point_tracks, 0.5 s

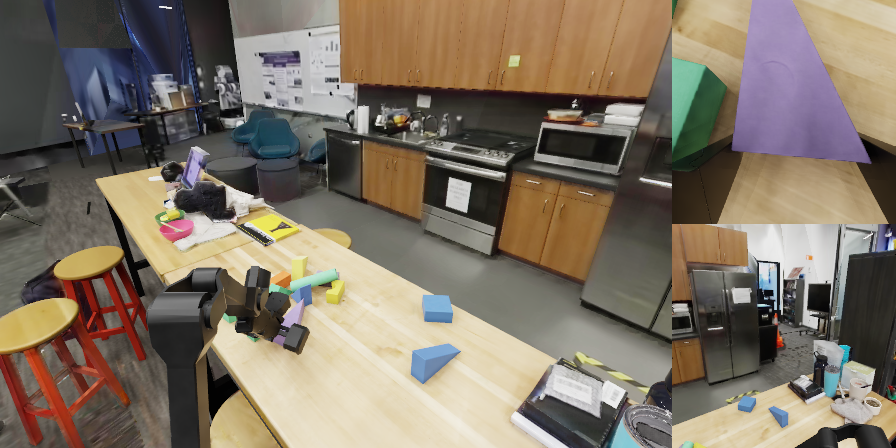R -138 295 894, 26 57 78, 89 17 -42, 70. Camera 665, -3 -90 -43
0: (262.4, 323.1, 0.800)
1: (268.0, 333.9, 0.913)
2: (297.2, 344.6, 0.875)

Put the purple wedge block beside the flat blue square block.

0: (277.2, 302.5, 0.778)
1: (288.2, 318.5, 0.882)
2: (304.8, 324.4, 0.861)
